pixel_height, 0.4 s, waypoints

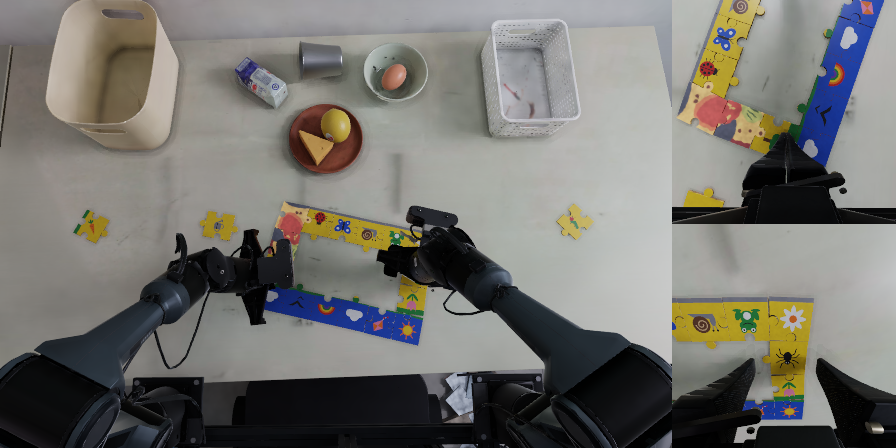R 154 806 85, 0 100 0, 97 0 -23, 78. L -113 820 72, 35 94 5, 11 1 -99, 0. Camera 834, 0 98 21, 100 0 0

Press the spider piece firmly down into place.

R417272014499500499501 L273279011498501502500
